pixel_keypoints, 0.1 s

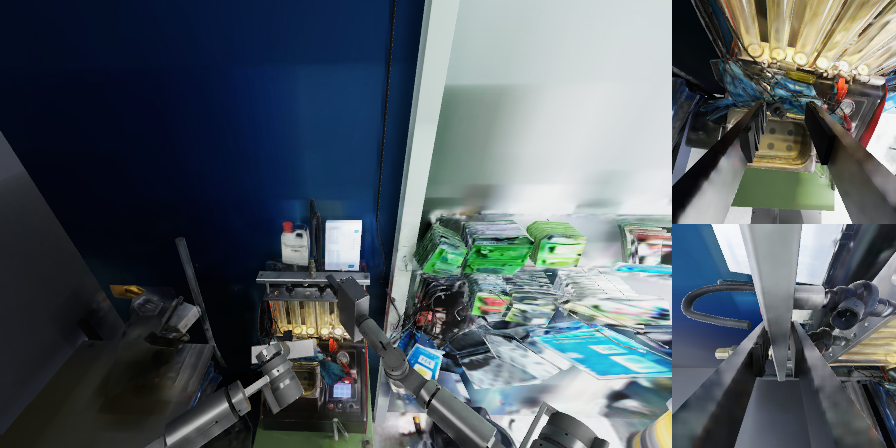R -17 175 887, -51 -47 72, 2 83 56, 17. L -133 398 922, 5 37 93, 99 -13 -1, 35. Base. Camera 1031, -1 -83 -55

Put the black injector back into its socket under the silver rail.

R516625500494582505495589495 L446686508464686503450692502 B500500500
